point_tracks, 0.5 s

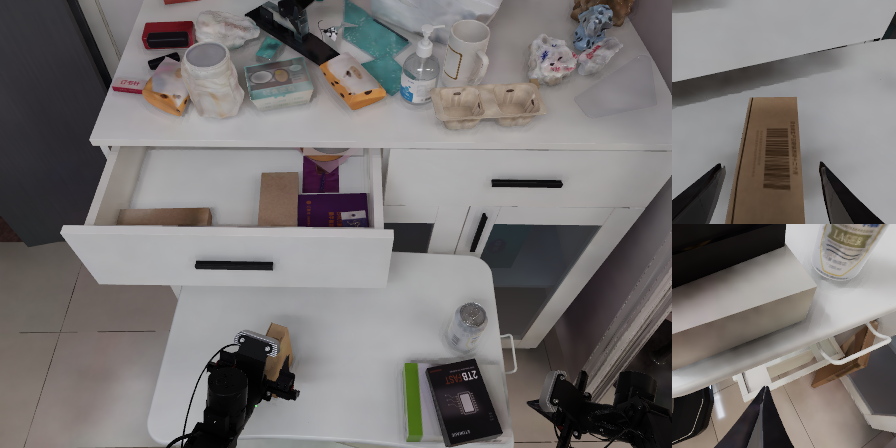R 387 355 1038, -66 5 75, 49 -73 48, 0. L -126 244 988, 28 -41 87, 95 27 -18, 69. Camera 1076, 0 -59 -81
0: (596.3, 418.6, 0.949)
1: (531.7, 409.4, 1.033)
2: (534.8, 400.4, 1.043)
10: (240.8, 399.2, 0.884)
11: (291.0, 361.9, 0.980)
12: (246.8, 347.1, 0.996)

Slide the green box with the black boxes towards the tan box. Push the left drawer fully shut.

0: (591.9, 418.6, 0.945)
1: (525.2, 409.2, 1.023)
2: (528.1, 400.0, 1.033)
10: (233.6, 377.9, 0.836)
11: (271.7, 332.5, 0.935)
12: (254.4, 327.3, 0.940)
